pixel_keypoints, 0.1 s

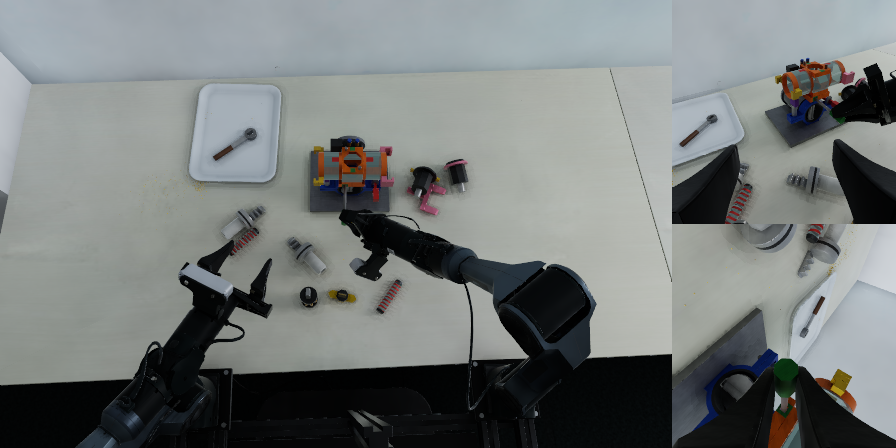R 24 -13 947, -71 -33 63, -56 -28 -78, 14. L -151 57 809, 43 -74 52, 90 42 -14, 73. Camera 993, 1 -34 -94

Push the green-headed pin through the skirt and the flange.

R558520500514492495509488506 L374636500438567499389531500
